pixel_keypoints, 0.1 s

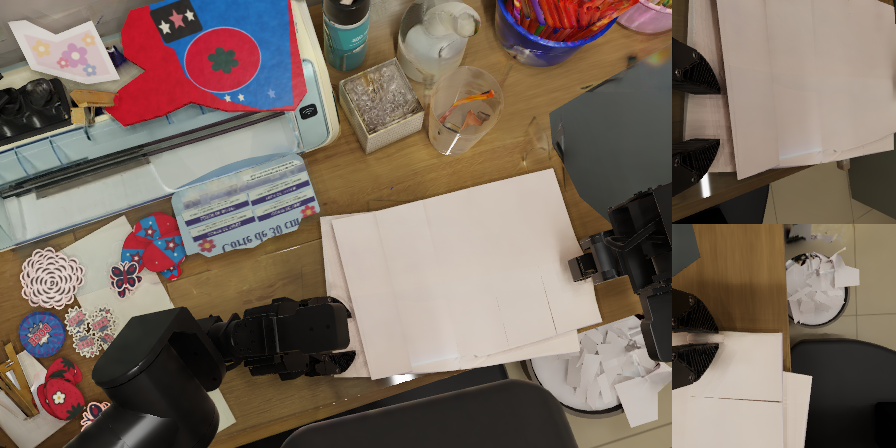R 323 57 1156, -5 18 98, -96 25 -9, 9. L 6 142 1145, 58 7 82, 12 98 -17, 40. Camera 1172, 0 -17 -98

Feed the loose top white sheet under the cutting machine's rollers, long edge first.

R783554498756572498742579498 L446671500508698500502634500
